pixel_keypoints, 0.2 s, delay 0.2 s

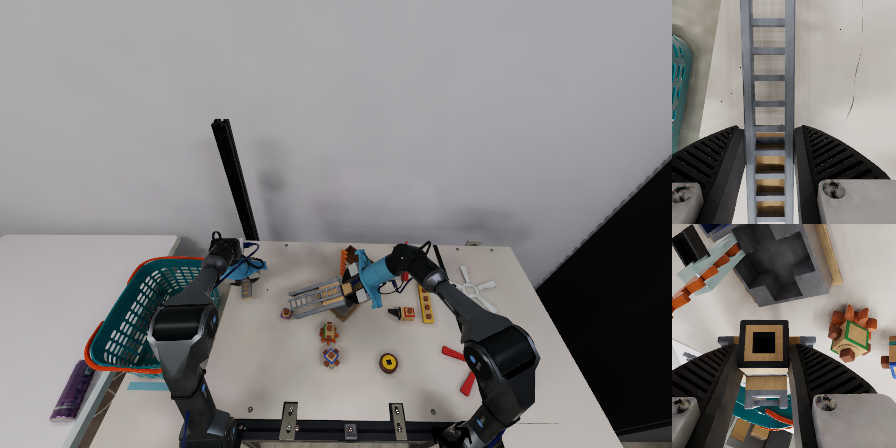R 36 191 813, -55 46 70, 26 89 -37, 31. L -305 192 925, -7 51 86, 97 -16 17, 31. Camera 853, 3 -70 -71

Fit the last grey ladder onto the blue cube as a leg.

R538576500511591493513601508 L405566496414583494409587496
